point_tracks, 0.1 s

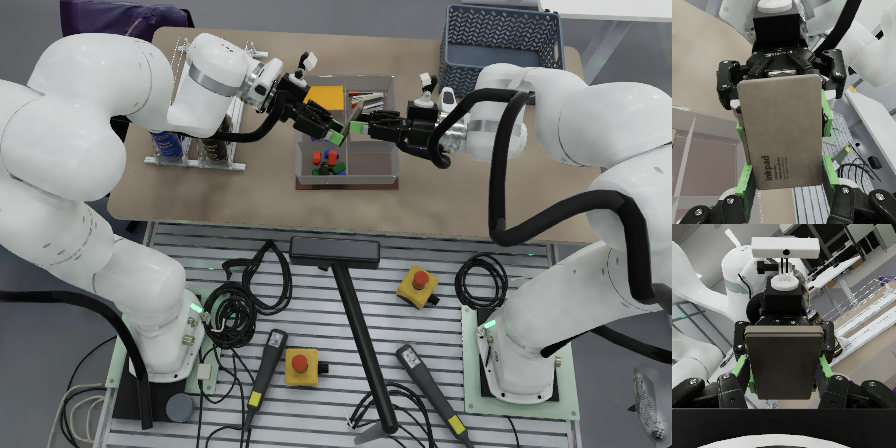R 38 -215 1061, -99 -13 4, 10 -47 88, 59. L 11 -189 1078, 86 48 16, -10 47 -88, 60. Camera 1082, 1 -41 -91
0: (411.2, 128.4, 1.056)
1: (352.8, 127.4, 1.026)
2: (355.3, 116.4, 1.096)
10: (291.6, 106.4, 1.059)
11: (339.3, 141.7, 1.043)
12: (342.5, 129.9, 1.113)

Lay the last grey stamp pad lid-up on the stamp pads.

0: (411.2, 128.5, 1.056)
1: (353.0, 126.8, 1.030)
2: (355.4, 116.8, 1.093)
10: (292.3, 106.5, 1.059)
11: (339.9, 141.1, 1.048)
12: (342.9, 131.0, 1.108)
